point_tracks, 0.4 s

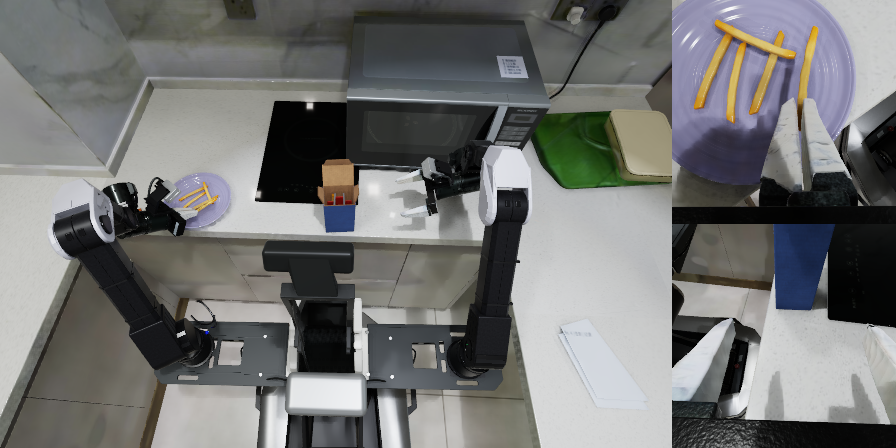R 170 -71 911, -93 20 30, -3 -87 49, 97. L -402 -30 983, 50 -19 85, 77 55 -32, 6. Camera 888, -2 -49 -87
0: (450.6, 185.3, 0.875)
1: (405.1, 215.9, 0.883)
2: (399.7, 177.9, 0.940)
10: (149.8, 221.3, 0.882)
11: (193.5, 215.7, 0.979)
12: (187.6, 210.7, 0.987)

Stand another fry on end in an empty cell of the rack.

0: (450.6, 185.3, 0.875)
1: (405.1, 216.0, 0.882)
2: (399.7, 177.6, 0.940)
10: (156.3, 204.8, 0.819)
11: (199.6, 202.2, 0.922)
12: (195.3, 196.3, 0.926)
